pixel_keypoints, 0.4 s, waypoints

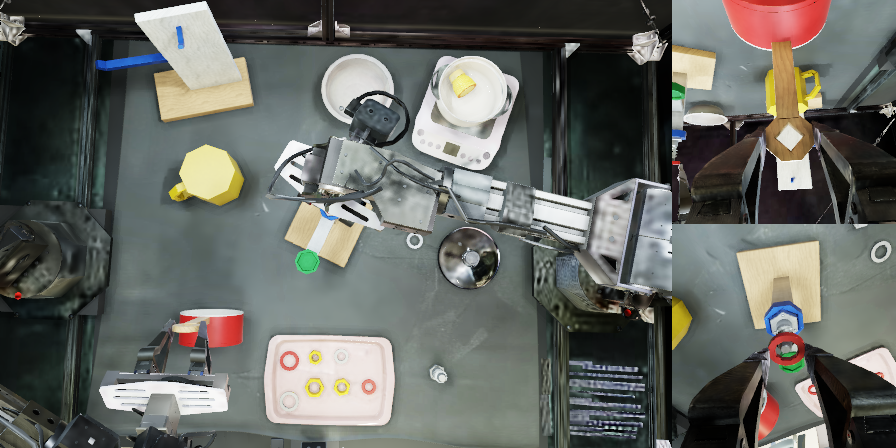R -4 -31 667, -2 9 100, 86 51 -3, 26. L -208 147 658, -1 -58 81, -100 -2 -2, 36. Camera 860, 1 -9 -100

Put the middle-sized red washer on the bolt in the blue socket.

R498448513491463510503473511 L326771499344656500359657499
